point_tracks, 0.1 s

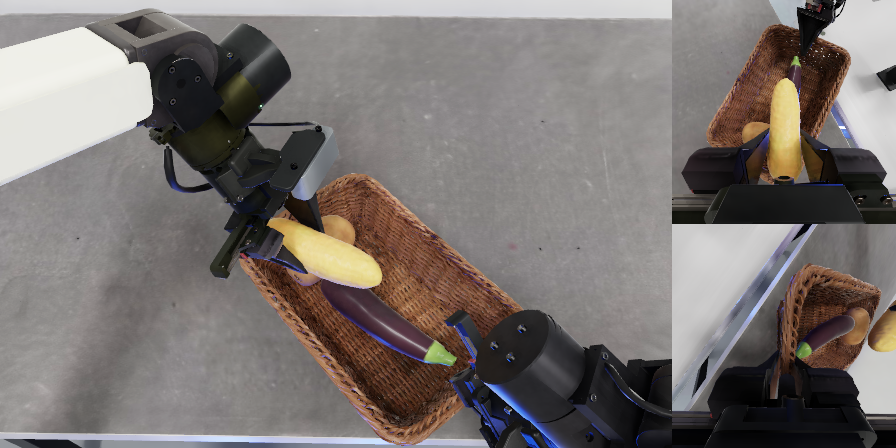R 124 157 526, -33 13 94, -52 -85 -7, 9. L -31 25 544, 48 63 61, -42 78 -47, 38. Camera 617, 0 -57 -82
0: (546.9, 408.5, 0.413)
1: (469.4, 396.8, 0.527)
2: (454.3, 372.0, 0.525)
10: (234.5, 167.3, 0.471)
11: (292.2, 272.5, 0.530)
12: (317.7, 226.5, 0.558)

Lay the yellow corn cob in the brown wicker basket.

0: (546.9, 408.3, 0.413)
1: (466.9, 392.5, 0.526)
2: (456.7, 375.6, 0.525)
10: (302.8, 165.6, 0.480)
11: (339.2, 275.4, 0.535)
12: (368.4, 249.0, 0.549)
